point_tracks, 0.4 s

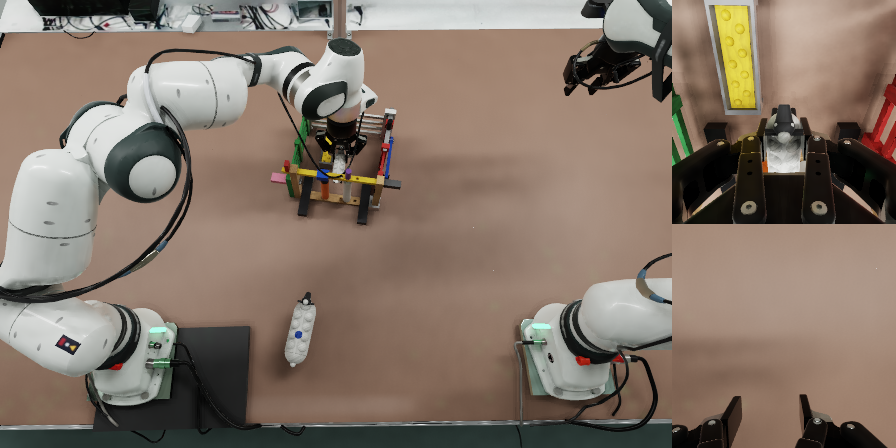R 545 -300 894, -1 34 94, 100 -2 2, 52. L 13 -185 1120, -1 51 86, 99 13 -6, 32. Camera 1055, 0 -34 -94
0: (616.1, 49.4, 0.781)
1: (564.2, 90.0, 0.893)
2: (596.1, 89.5, 0.894)
10: (341.6, 127.3, 1.016)
11: (349.7, 158.9, 1.118)
12: (331.3, 156.8, 1.121)

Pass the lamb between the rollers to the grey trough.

0: (616.1, 49.4, 0.781)
1: (564.2, 90.0, 0.893)
2: (596.2, 89.5, 0.894)
10: (344.9, 125.5, 1.043)
11: (346.3, 156.0, 1.146)
12: (339.4, 155.0, 1.147)
